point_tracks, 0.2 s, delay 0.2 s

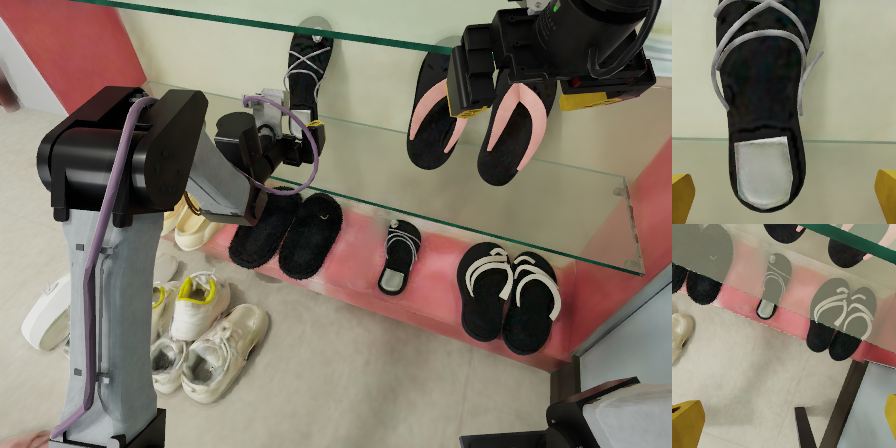R 181 -120 367, 3 24 97, 100 -7 -2, 94. L -83 -196 715, 36 -69 63, 93 22 -29, 93. Camera 887, -3 -65 -76
0: (598.4, 3.7, 0.250)
1: (461.2, 106.9, 0.368)
2: (577.2, 98.5, 0.366)
10: (262.7, 158.7, 0.640)
11: (319.9, 126.9, 0.698)
12: (267.3, 118.4, 0.731)

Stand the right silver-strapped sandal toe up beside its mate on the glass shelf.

0: (598.5, 3.6, 0.250)
1: (461.1, 106.9, 0.368)
2: (577.3, 98.5, 0.366)
10: (268.7, 213.1, 0.576)
11: (328.8, 191.3, 0.663)
12: (271.1, 182.0, 0.693)
